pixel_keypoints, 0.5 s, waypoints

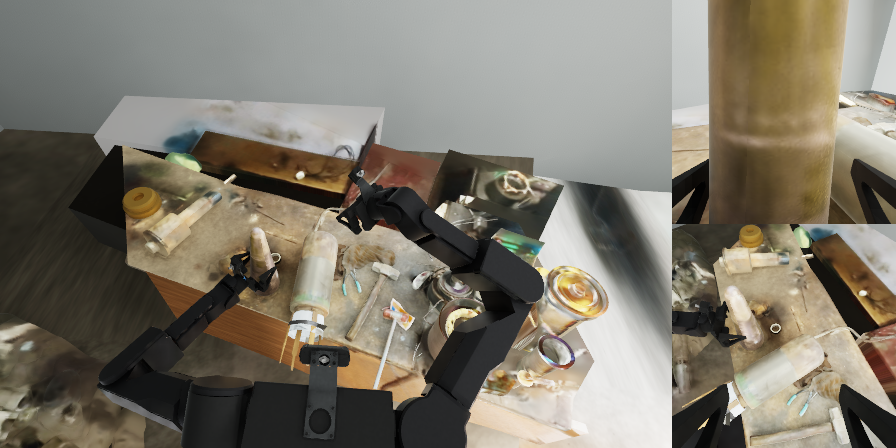R 37 -36 870, -61 3 80, 63 -60 50, 80. L -245 124 1153, 63 -61 48, 78 48 -40, 99. Camera 1152, 1 -62 -78

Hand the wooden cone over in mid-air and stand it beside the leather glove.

R548473500501497498527461502 L384610467426587467400556470
